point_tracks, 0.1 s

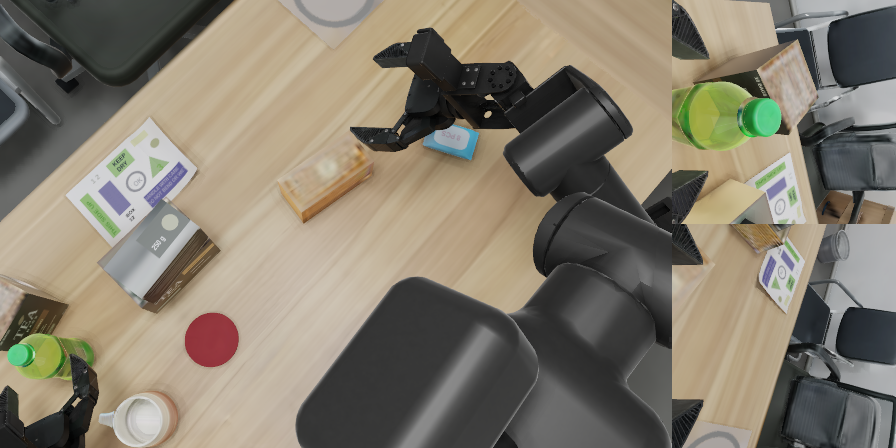R 32 -190 950, -76 -11 64, 30 -93 19, 108. L -423 211 947, -37 -58 72, 89 -44 10, 95. Camera 1109, 0 -23 -97
0: (428.3, 92.1, 0.874)
1: (344.7, 133.3, 0.938)
2: (370.6, 54.3, 0.963)
10: (47.6, 438.2, 0.860)
11: (80.5, 351.7, 0.953)
12: (6.1, 388.7, 0.942)

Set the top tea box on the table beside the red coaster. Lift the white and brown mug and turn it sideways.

0: (410.2, 97.3, 0.873)
1: (331.2, 146.5, 0.935)
2: (348.1, 64.8, 0.961)
10: (48.7, 453.6, 0.838)
11: (81.3, 364.2, 0.932)
12: (5.5, 402.8, 0.919)
